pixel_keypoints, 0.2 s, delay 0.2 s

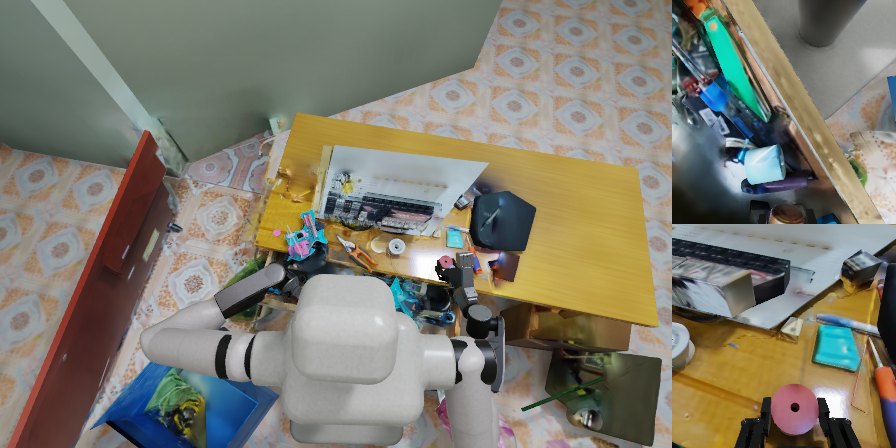R 366 131 1168, -7 -50 86, 99 -10 3, 42. L -129 224 1232, 10 29 95, -69 71 -14, 38. Camera 1289, -2 -39 -92

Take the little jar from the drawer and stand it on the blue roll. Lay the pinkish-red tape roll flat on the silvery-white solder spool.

R604566489574541479587531487 L441583425462598422468582414
